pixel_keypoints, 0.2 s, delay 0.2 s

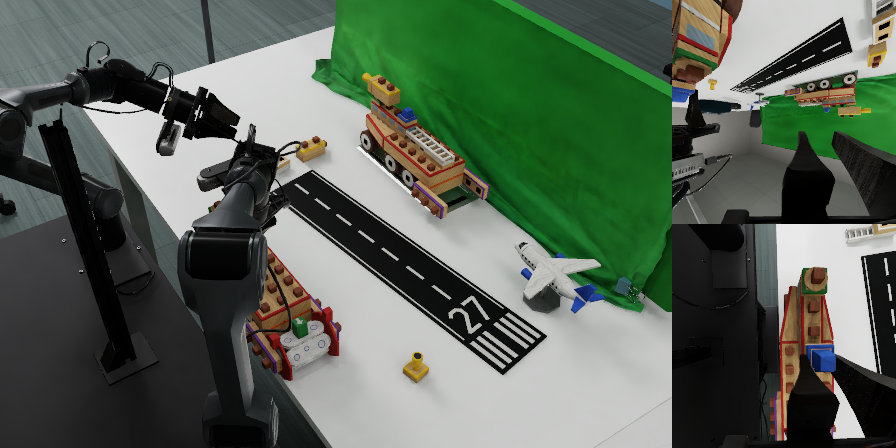R -156 21 1239, -18 52 84, 84 -37 41, 31. L -199 -185 1359, 91 33 25, 4 -67 74, 37. Camera 994, 0 -74 -67

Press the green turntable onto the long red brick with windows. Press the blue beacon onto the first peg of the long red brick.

R416465502406524507415518497 L335320500398343499394367502
